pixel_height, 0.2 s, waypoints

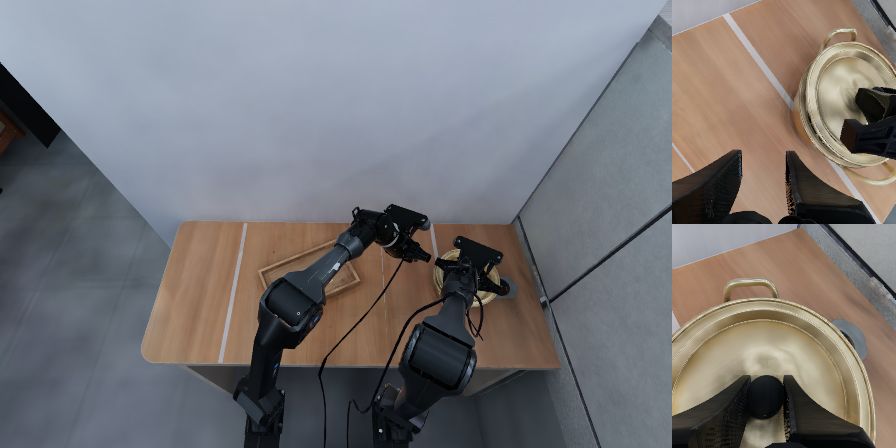R 345 854 418, 42 79 45, 82 -11 -56, 23. L 184 813 455, 51 85 13, 72 -34 -61, 32. Camera 955, -1 83 56, 100 1 0

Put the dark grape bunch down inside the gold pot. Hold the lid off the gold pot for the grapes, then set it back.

R468275093498499501493 L410254142500500500499
